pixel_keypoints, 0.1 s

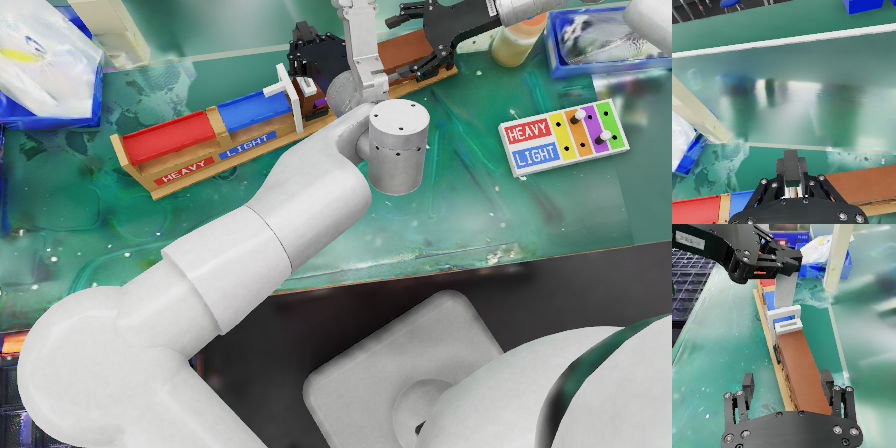R 93 -251 832, -89 26 38, -19 -96 22, 70. L -39 -242 770, -40 -65 65, 92 -29 27, 14. Camera 948, 0 -22 -97

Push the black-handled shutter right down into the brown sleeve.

R649184500573279499559190501 L512295515480223508466228514
